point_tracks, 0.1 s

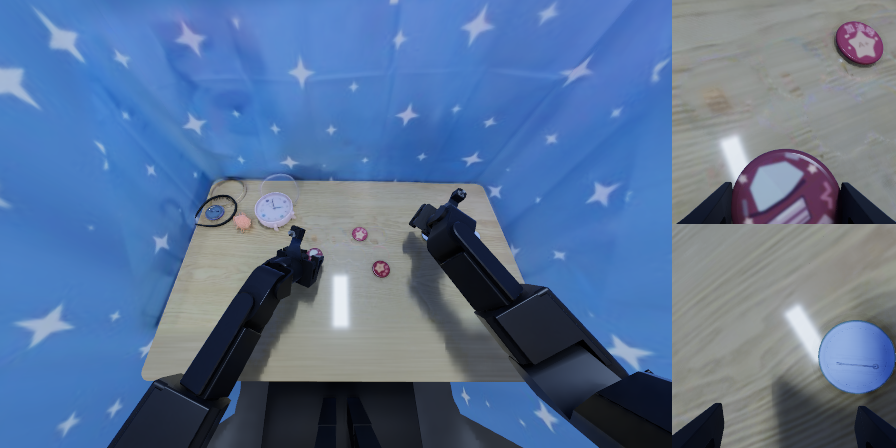R 260 7 623, 6 5 100, 81 58 -7, 61. L -64 89 582, 42 -18 89, 89 25 -37, 51. Base. Camera 613, 1 -50 -87
0: (443.3, 224.4, 0.503)
1: (413.2, 218.4, 0.626)
2: (436.7, 234.6, 0.620)
10: (284.6, 273.6, 0.476)
11: (324.0, 260.7, 0.569)
12: (301.9, 252.6, 0.595)
base: (0.000, 0.000, 0.000)

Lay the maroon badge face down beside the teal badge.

0: (446.9, 223.3, 0.487)
1: (410.0, 216.7, 0.606)
2: (433.6, 235.7, 0.607)
10: (284.6, 270.5, 0.471)
11: (321.5, 252.7, 0.562)
12: (312.8, 249.3, 0.575)
